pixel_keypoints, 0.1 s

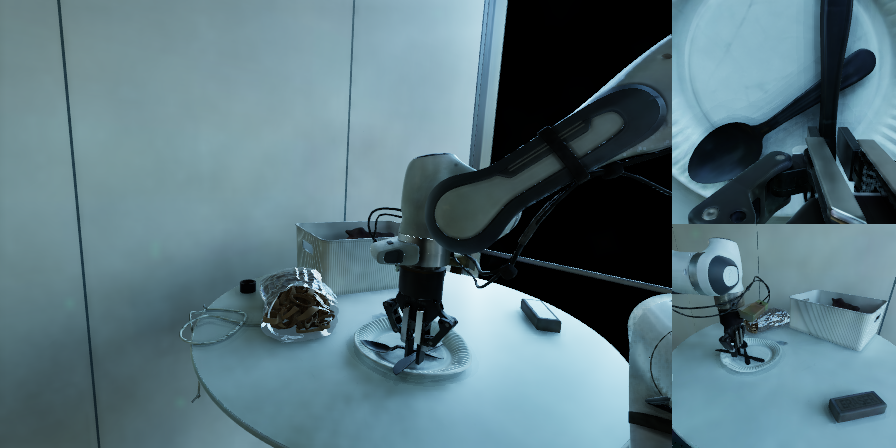R 140 231 595, -4 99 16, 75 14 -64, 18. Camera 343, 4 -99 -16

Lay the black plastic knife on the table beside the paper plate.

R584595504573688494583694514
